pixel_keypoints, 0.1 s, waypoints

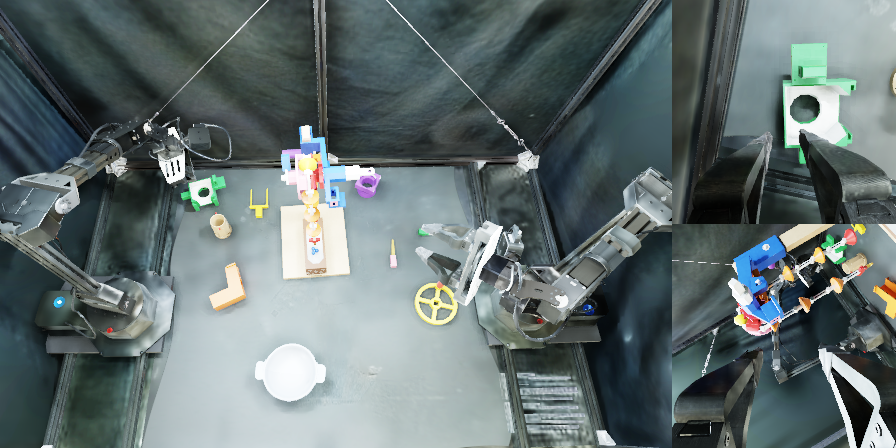R 155 28 732, -77 -43 48, -9 81 58, 42. L -381 -130 1118, 23 33 91, 30 87 -40, 20. Camera 1043, 2 -43 -90

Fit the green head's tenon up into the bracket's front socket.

R654575499593501497585545502 L333398511360438512359422509
